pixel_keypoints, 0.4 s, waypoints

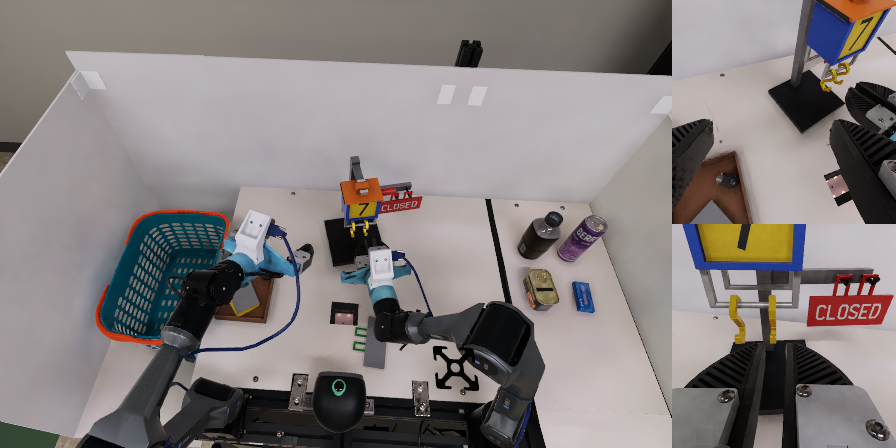R 85 52 970, -15 -68 72, 99 -12 9, 16. L -113 38 849, 39 -28 88, 90 33 -30, 96. Camera 952, 1 -57 -82

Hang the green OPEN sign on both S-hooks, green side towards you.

R546588497526533496543529497 L417556499473541497425512500
